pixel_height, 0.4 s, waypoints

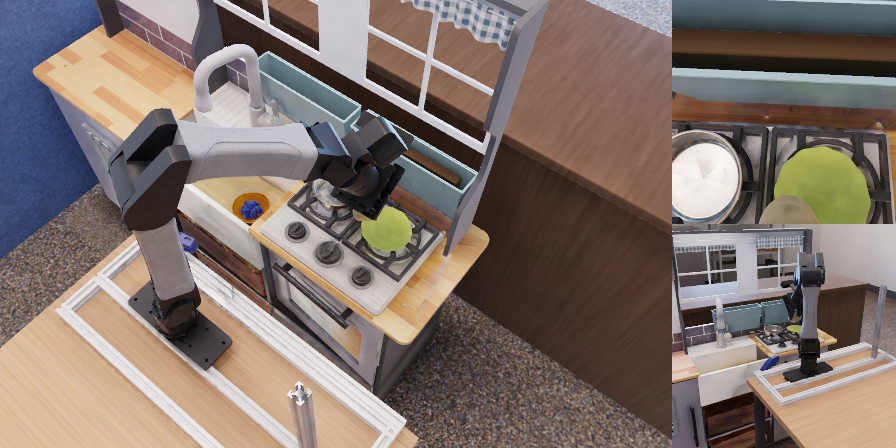R 52 879 610, 33 83 45, 81 0 -59, 41. Camera 982, 0 84 55, 100 0 0

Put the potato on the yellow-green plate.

R372213109501495500497
